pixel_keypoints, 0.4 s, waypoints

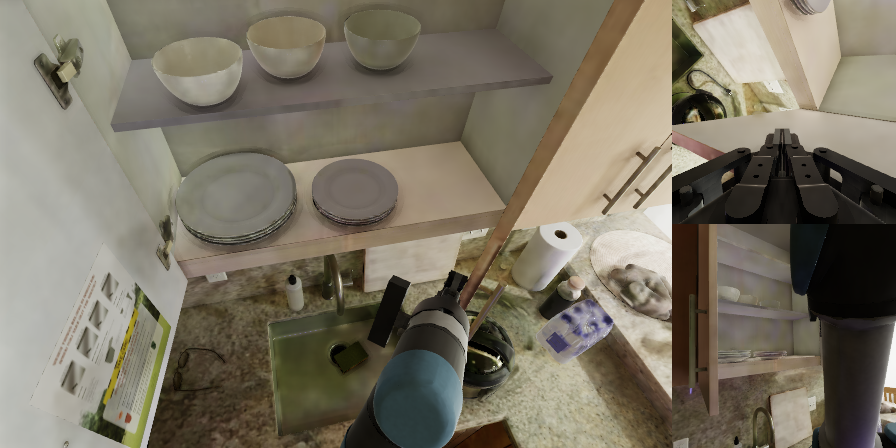R 182 113 588, 38 -18 91, 28 -91 -30, 1. Camera 1455, 0 -65 -76

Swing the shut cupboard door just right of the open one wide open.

R623671477625624481629612484
